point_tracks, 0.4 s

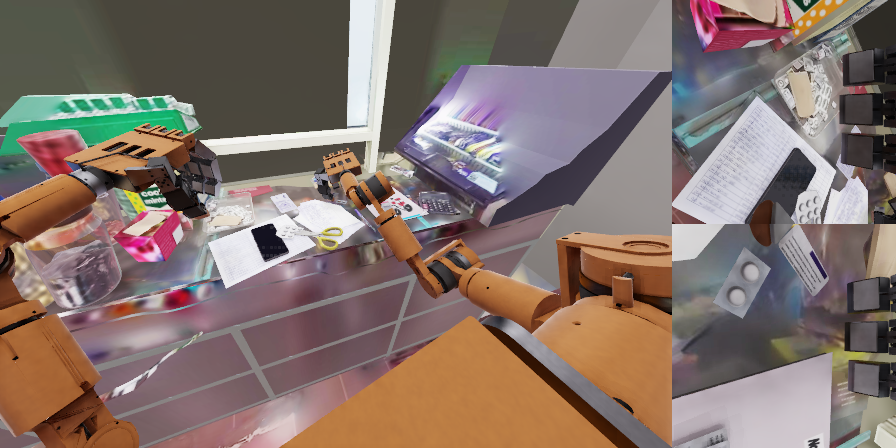R -4 -129 912, 9 82 57, -65 48 -58, 71, tips -130 -45 138, -172 -125 130, -151 -156 128, -127 -182 116. L -318 -46 507, 1 79 61, -54 -51 67, 69, tips -133 53 134, -162 133 129, -138 161 128, -111 184 116. Base. Head -28 38. Camera 472, 0 -79 -61
0: (332.2, 165.4, 0.843)
1: (342.1, 189.0, 0.938)
2: (327.8, 197.7, 0.885)
3: (-0.130, -0.045, 0.138)
4: (-0.172, -0.125, 0.130)
5: (-0.151, -0.156, 0.128)
6: (-0.127, -0.182, 0.116)
10: (175.5, 153.0, 0.434)
11: (196.6, 196.1, 0.536)
12: (201.5, 213.4, 0.477)
13: (-0.133, 0.053, 0.134)
14: (-0.162, 0.133, 0.129)
15: (-0.138, 0.161, 0.128)
16: (-0.111, 0.184, 0.116)
base: (0.000, 0.000, 0.000)
head: (-0.489, 0.657)

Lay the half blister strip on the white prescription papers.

0: (332.2, 164.6, 0.841)
1: (342.0, 188.4, 0.936)
2: (327.9, 196.9, 0.884)
4: (-0.170, -0.124, 0.131)
5: (-0.149, -0.155, 0.129)
6: (-0.125, -0.180, 0.116)
10: (175.4, 153.1, 0.433)
11: (196.6, 196.3, 0.536)
12: (201.3, 213.3, 0.477)
14: (-0.161, 0.132, 0.129)
16: (-0.110, 0.184, 0.117)
head: (-0.487, 0.657)
